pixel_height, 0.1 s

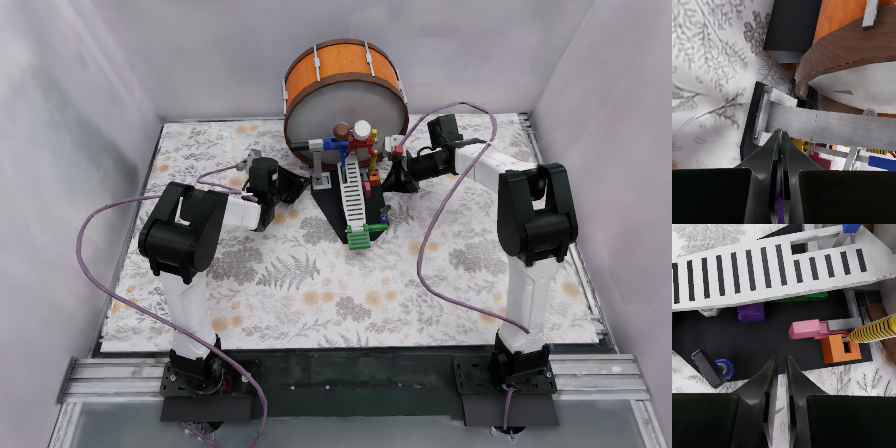R 106 773 568, -87 48 8, 4 -9 99, 5. L -100 804 615, 30 46 84, 50 -82 28, 0. Camera 853, -2 86 51, 100 2 0

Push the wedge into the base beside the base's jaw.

R385186080500500500499 L306177042498501492500
